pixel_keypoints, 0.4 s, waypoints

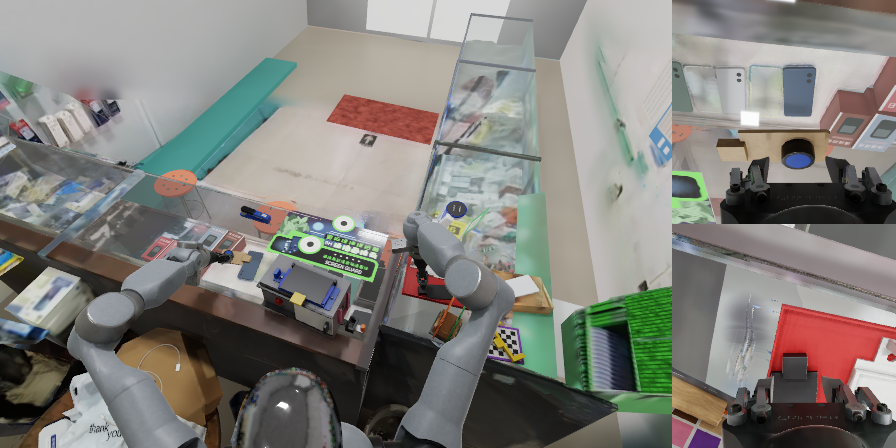R 311 211 1285, 21 67 72, 6 -74 67, 49. L -432 125 1393, 13 5 99, -98 -15 13, 59. Camera 1154, 1 -67 -74

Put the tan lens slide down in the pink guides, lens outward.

R584558500587602497585573503 L379549519385544516401549518
